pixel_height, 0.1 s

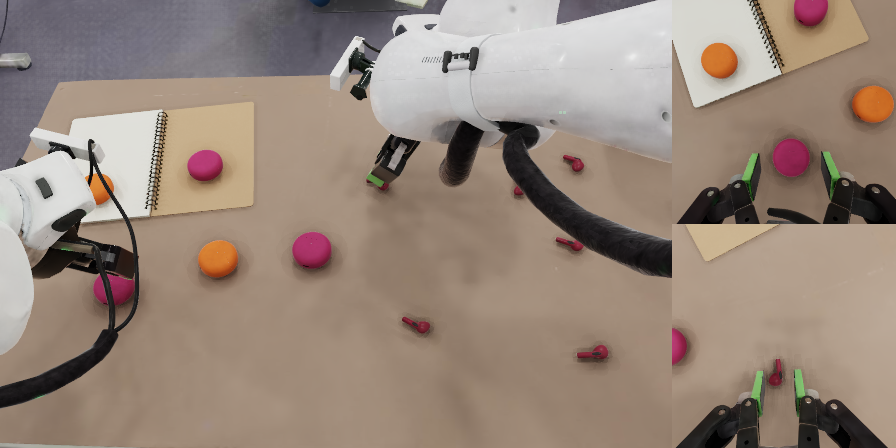R 11 657 609, -40 91 16, 38 1 92, 33. L -327 639 457, 11 91 40, 97 0 -25, 63. Camera 694, -6 78 62, 100 8 0

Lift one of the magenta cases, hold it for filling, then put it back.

R383168044506500513501 L104271049499496501499
